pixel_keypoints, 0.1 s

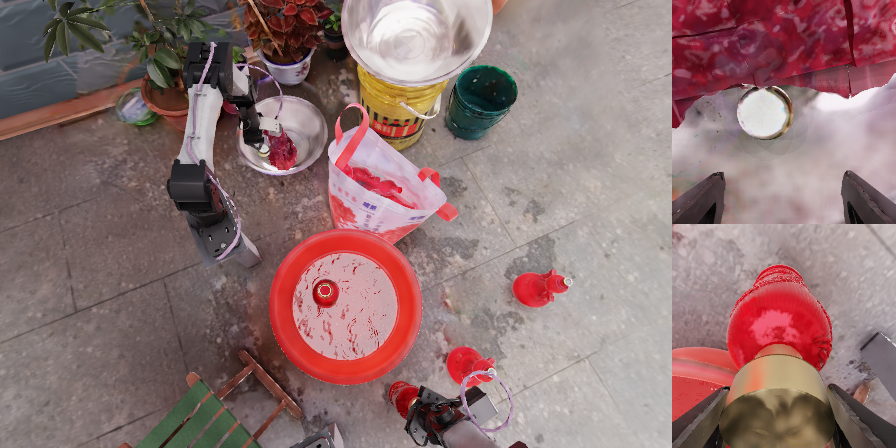R 200 444 796, -3 32 95, -46 84 -30, 47. L -287 -308 1221, 0 38 92, 10 92 -38, 60. Camera 1167, 0 -32 -95

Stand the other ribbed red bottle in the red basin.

R609801427593773430590788447 L412321458420372464419339464
